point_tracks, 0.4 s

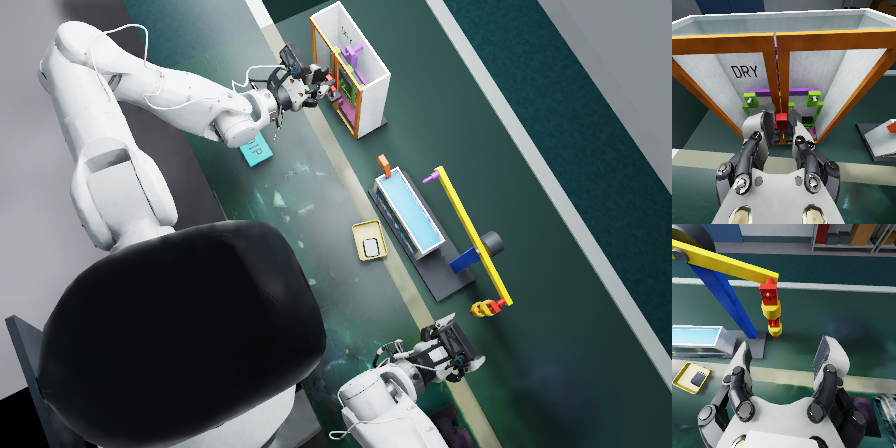R 257 220 976, 80 -39 45, 52 83 -20, 90. L -19 -335 1146, 83 -46 31, 52 83 -19, 16. Camera 1213, 0 -23 -97
0: (422.2, 367.9, 0.923)
1: (450.9, 311.9, 0.987)
2: (482.6, 360.8, 0.965)
10: (282.6, 98.4, 1.109)
11: (331.8, 84.7, 1.143)
12: (323.7, 72.8, 1.149)

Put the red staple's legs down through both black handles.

0: (422.3, 367.8, 0.922)
1: (451.0, 311.8, 0.987)
2: (482.7, 360.7, 0.965)
10: (283.3, 98.5, 1.112)
11: (330.4, 81.9, 1.147)
12: (325.9, 75.2, 1.151)
